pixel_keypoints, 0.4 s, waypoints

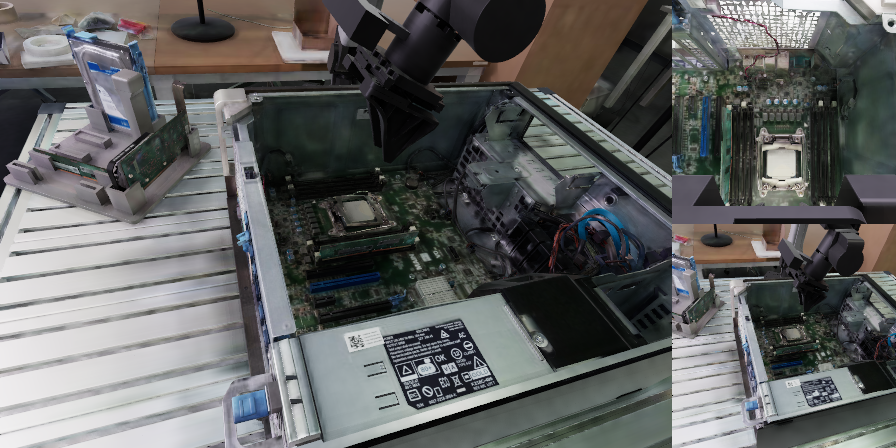R 65 -97 462, -51 66 54, -28 -73 63, 30. Camera 398, 11 -69 -71

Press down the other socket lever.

R619229479562384475547351479
